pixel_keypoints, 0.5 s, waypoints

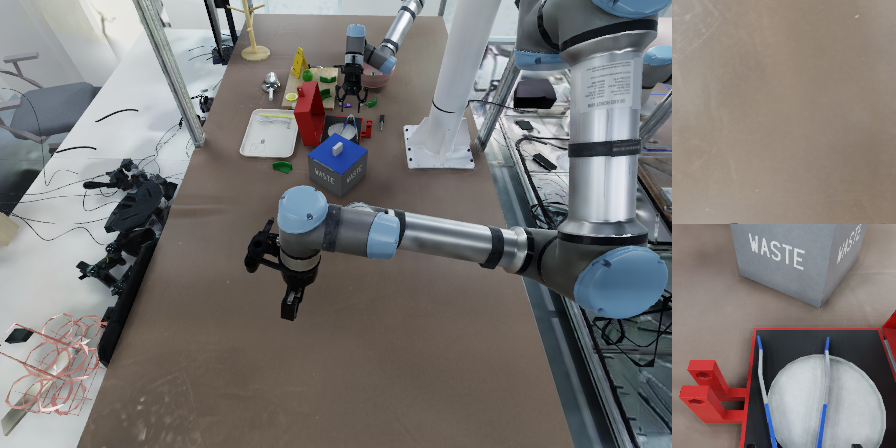R 61 -482 1495, -7 96 26, -99 -9 8, 66. L -85 165 781, -11 62 78, 24 -74 62, 87. Camera 1005, 0 -58 -81

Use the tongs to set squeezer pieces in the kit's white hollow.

R517302507524348507504346507 L464569500469578503454645497
